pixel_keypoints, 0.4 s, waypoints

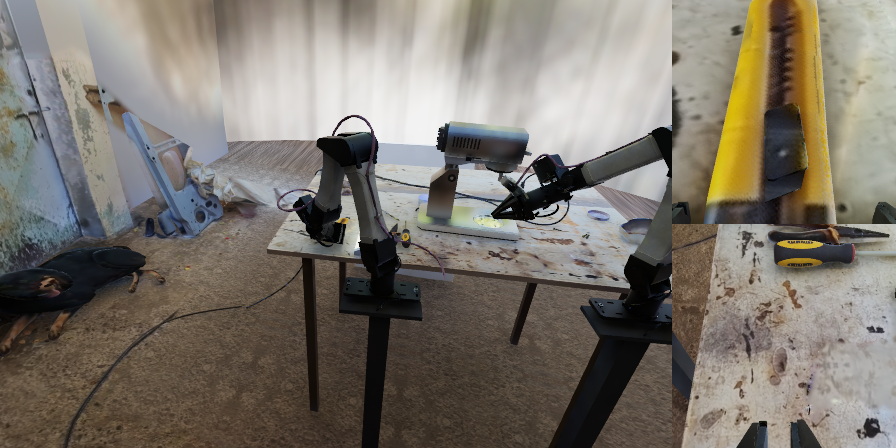R 482 -28 1095, -84 38 38, 20 -45 87, 8. L -8 33 1269, 30 14 95, 94 15 -32, 63. Camera 649, 0 -88 -48

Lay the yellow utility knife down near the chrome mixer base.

R701462500660488504659484497 L483481456509493458483488461
